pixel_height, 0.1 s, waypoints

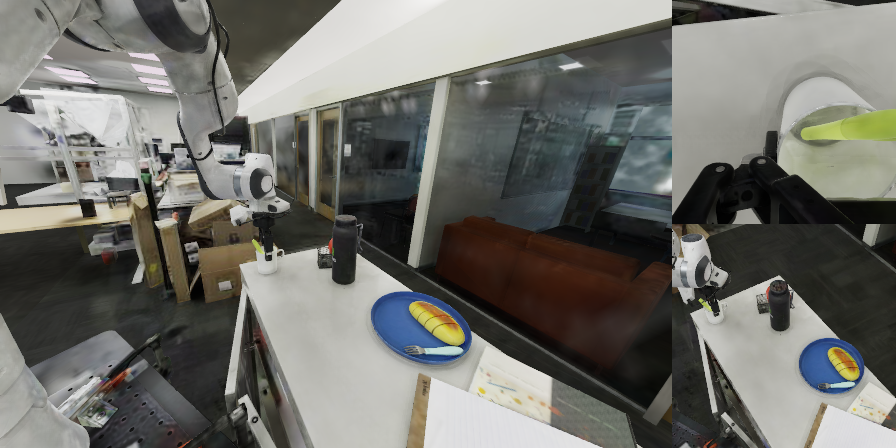R -232 384 751, 1 100 1, -42 0 91, 73. Camera 446, 1 32 95, 100 -4 0

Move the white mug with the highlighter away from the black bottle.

R266256059499499500516
